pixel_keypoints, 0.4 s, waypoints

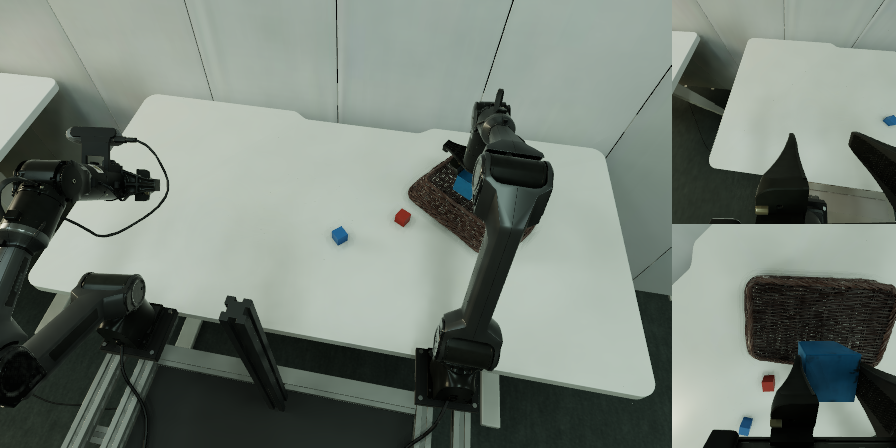R 314 -100 1025, 10 46 88, 72 58 -38, 50. L -385 -75 824, 3 -7 100, 100 4 -3, 69. Camera 915, -1 -57 -82

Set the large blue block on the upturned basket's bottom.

R650391505636432496646442511 L260438500321442500272440500
